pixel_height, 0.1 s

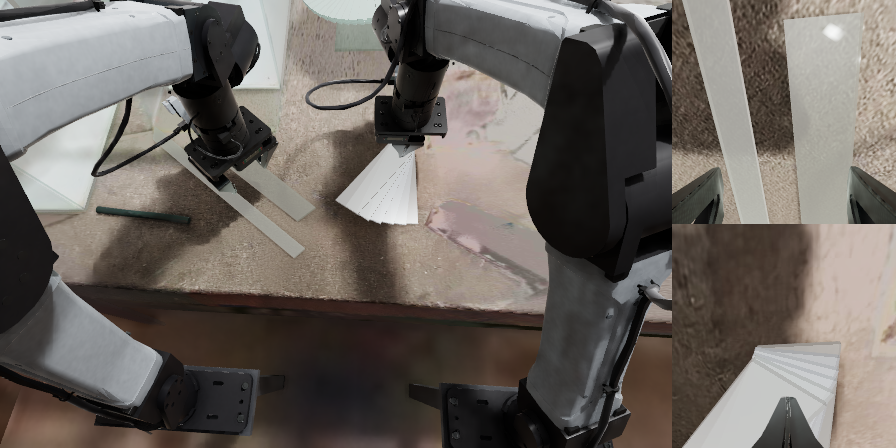R 96 491 341, 0 100 1, 100 0 -5, 0. L -154 468 283, -1 100 -1, 70 1 72, 61. Camera 525, -2 92 39, 100 3 0

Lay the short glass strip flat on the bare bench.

R402153029498500499500 L264174046501494499503
